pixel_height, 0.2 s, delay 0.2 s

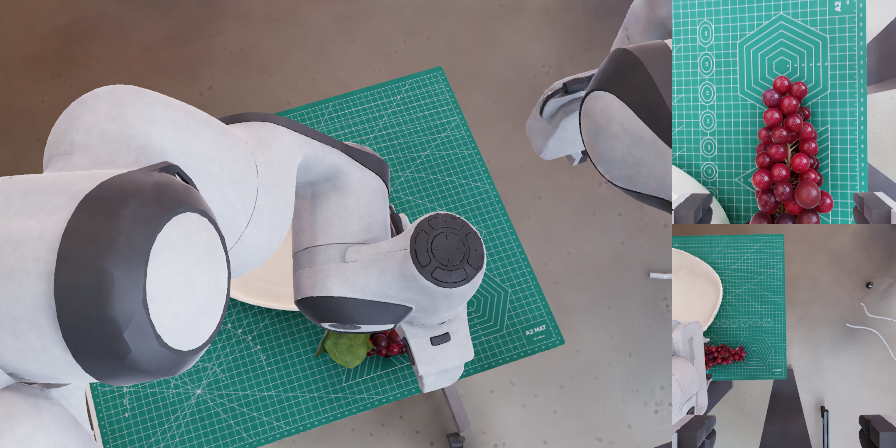R 263 675 370, 2 100 -3, 95 -1 30, 78. L 82 969 294, -6 99 10, 29 11 -95, 78. Camera 1067, 0 92 39, 100 0 0

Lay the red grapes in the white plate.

L408320047497499497500
